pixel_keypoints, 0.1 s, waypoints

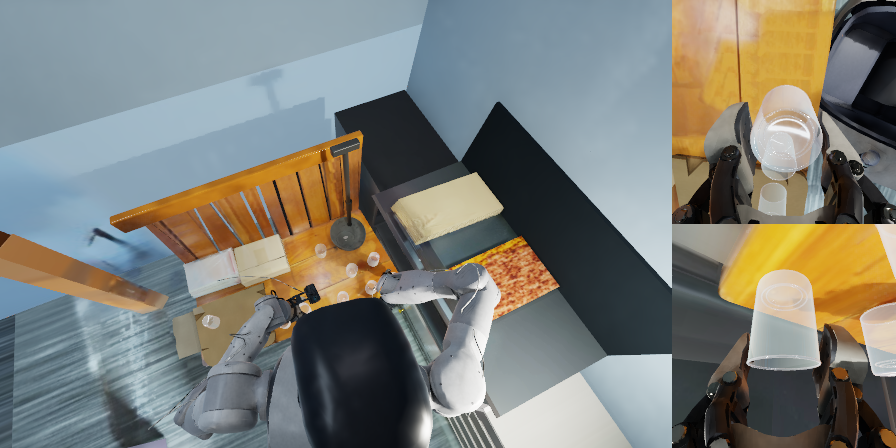R 258 241 1326, 21 3 98, -89 -42 20, 53. L -125 339 1180, 38 21 90, 47 80 -38, 51. Camera 1359, -1 -42 -91

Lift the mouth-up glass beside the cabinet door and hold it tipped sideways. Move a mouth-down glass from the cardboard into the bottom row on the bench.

R557587500561583503554578497 L458626507476630513472619500
